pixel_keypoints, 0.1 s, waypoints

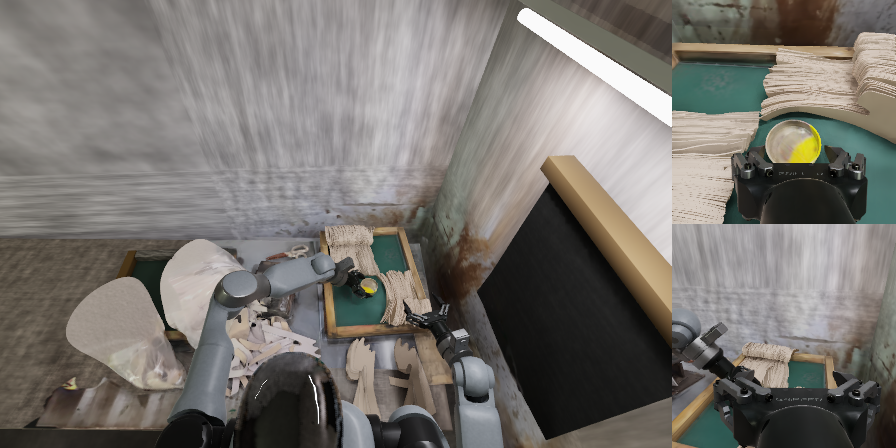R 271 240 1058, -27 -54 80, 96 -20 19, 102. L 137 266 1331, 65 37 66, 22 75 -63, 82. Camera 1231, 2 -65 -76

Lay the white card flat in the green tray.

L515584501536613498528577504
